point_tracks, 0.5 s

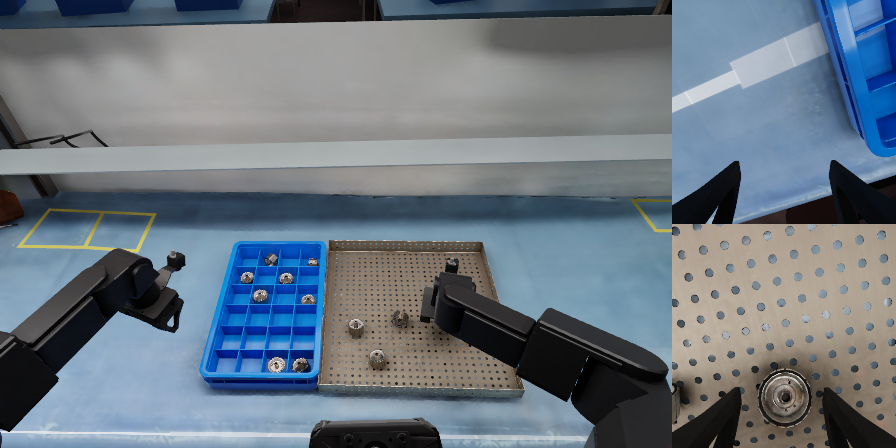R 236 213 945, 9 53 84, 97 15 -20, 53. L -347 195 849, 5 69 72, 91 26 -32, 59. Camera 843, -3 -73 -68
0: (449.9, 299.4, 0.844)
1: (425.9, 316.9, 0.952)
2: (459.6, 323.3, 0.938)
10: (138.5, 286.4, 0.763)
11: (177.4, 328.5, 0.837)
12: (146.5, 315.3, 0.862)

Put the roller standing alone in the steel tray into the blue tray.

0: (449.1, 303.4, 0.853)
1: (425.4, 320.6, 0.961)
2: (459.0, 327.1, 0.946)
10: (138.5, 286.5, 0.763)
11: (177.7, 328.7, 0.837)
12: (146.3, 315.2, 0.862)
